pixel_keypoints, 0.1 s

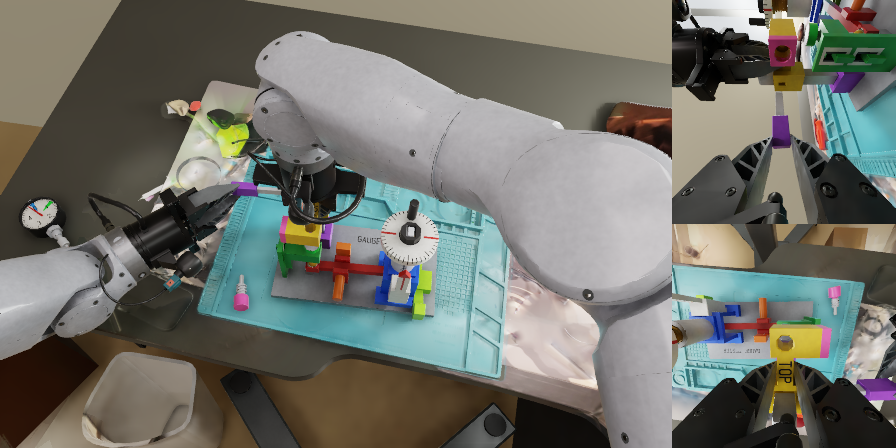R -32 -16 744, 0 46 89, -99 -12 7, 16. L -150 -50 766, 78 -54 31, -2 48 88, 20. Camera 790, 0 -48 -88

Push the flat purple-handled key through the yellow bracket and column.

R473412500484484501471482499 L329513498403452488402441511
